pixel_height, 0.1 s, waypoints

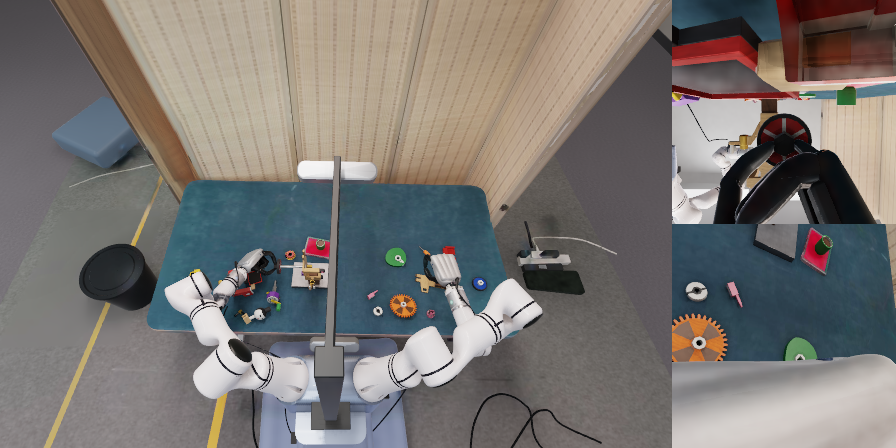R 318 1091 525, -62 71 33, -6 -46 88, 0, tips -19 101 109, -41 103 141, -35 73 84, -48 74 69, -61 80 56. L -228 1214 588, 97 26 -2, 2 0 100, 19, tips 26 93 112, 52 114 136, 44 73 82, 57 75 69, 70 80 55. Camera 1303, 1 84 54, 100 -1 0

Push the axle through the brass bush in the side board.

R425268212500500501500t500500500i500500500 L278266090500499500481t500500500i500500500
